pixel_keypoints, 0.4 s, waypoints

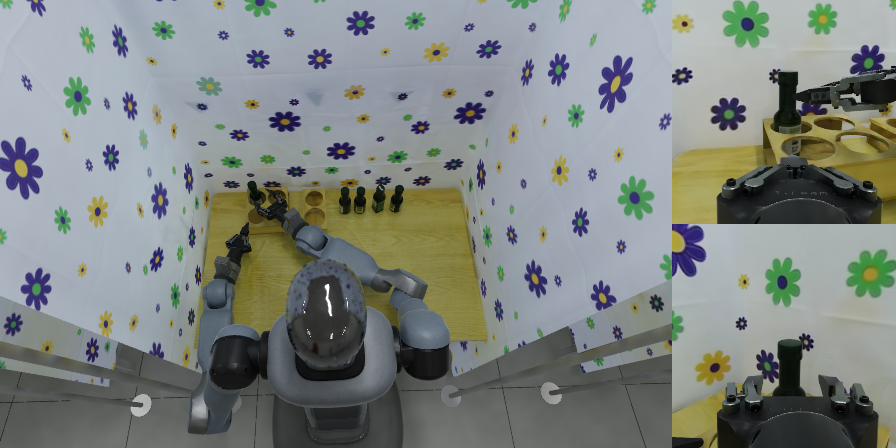R -280 -105 1472, -67 -54 51, 73 -61 30, 61. L -325 1 1479, 18 -76 63, 98 16 -9, 0. Camera 1382, -1 -45 -89

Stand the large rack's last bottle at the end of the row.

R439476513410461511429440513 L403541505416504506411503506
